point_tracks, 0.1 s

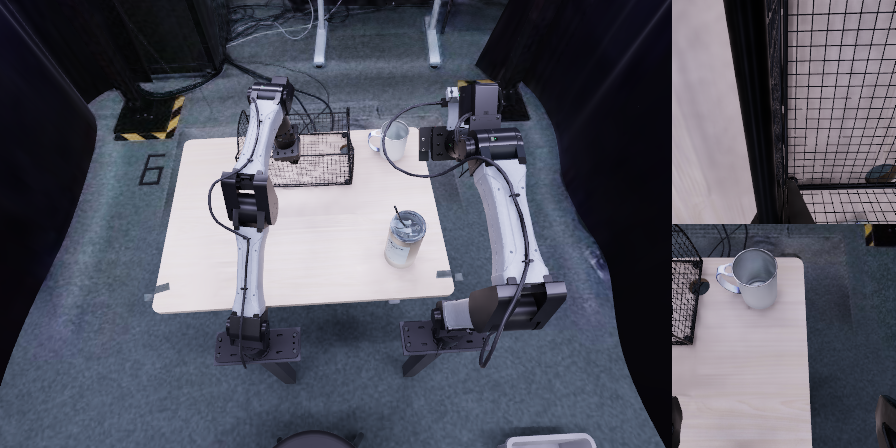R 239 -181 810, -2 -25 97, 100 -6 0, 97. L -118 -177 1032, 15 43 89, -4 -90 44, 3. Camera 949, -2 -49 -87
0: (464.7, 143.9, 0.694)
1: (418.5, 143.1, 0.810)
2: (471.8, 139.8, 0.810)
10: (281.9, 132.6, 0.924)
11: (293.9, 157.0, 1.037)
12: (293.8, 163.8, 1.027)

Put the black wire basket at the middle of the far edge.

0: (464.8, 143.8, 0.694)
1: (418.3, 143.0, 0.809)
2: (472.0, 139.7, 0.810)
10: (283.2, 131.3, 0.922)
11: (295.7, 155.9, 1.034)
12: (295.8, 161.9, 1.025)
